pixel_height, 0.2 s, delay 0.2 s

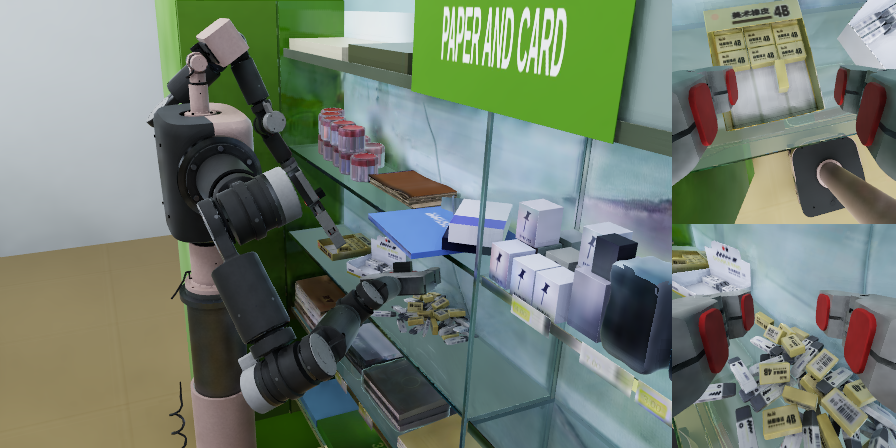R 207 643 1387, 35 31 89, 94 -16 -31, 71. L 2 690 1758, 51 86 2, 15 -7 -99, 106. Camera 744, 0 34 94, 100 0 0

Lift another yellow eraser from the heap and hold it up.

R421281080485498496468 L337238054500500500500
